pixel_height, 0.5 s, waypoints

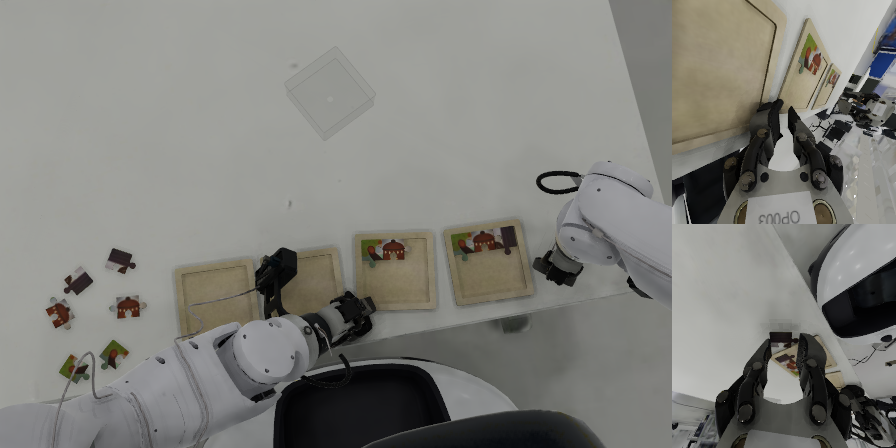R 305 1355 293, 2 100 1, -45 2 -89, 36. L 40 1375 228, 59 70 40, 58 -71 40, 6. Camera 1392, 0 97 24, 100 0 0

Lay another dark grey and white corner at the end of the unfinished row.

R457252039500460501497 L365308016500500500502
